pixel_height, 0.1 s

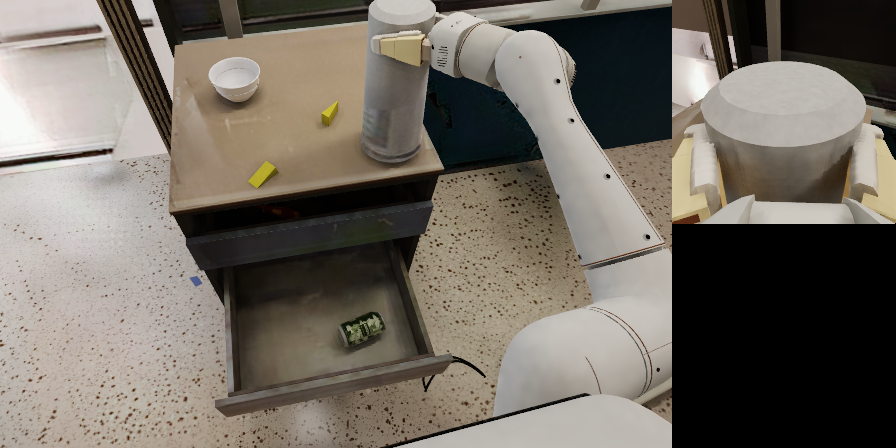R 118 399 702, -59 20 78, 80 0 61, 120. Camera 669, 0 82 57, 100 0 0

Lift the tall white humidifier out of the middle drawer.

R404032266499500499461
